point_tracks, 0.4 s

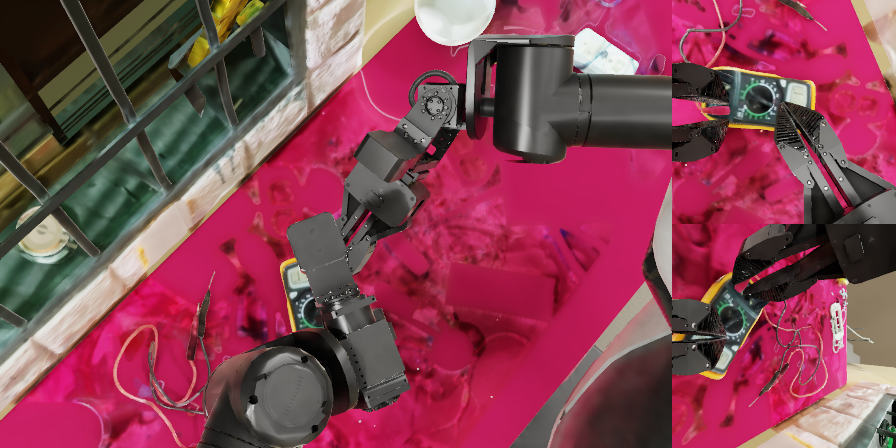R -18 66 969, -55 76 35, -74 -64 22, 0. L 8 132 942, -5 8 100, 94 -34 8, 16. Camera 978, 0 -33 -94
0: (378.4, 201.8, 0.928)
1: (326.8, 285.7, 0.967)
2: (314.2, 274.6, 0.971)
10: (350.6, 346.4, 0.823)
11: (357.6, 333.7, 0.944)
12: (328.6, 344.6, 0.941)

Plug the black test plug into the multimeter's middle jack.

10: (335.3, 350.5, 0.800)
11: (346.2, 337.9, 0.920)
12: (316.2, 346.0, 0.918)
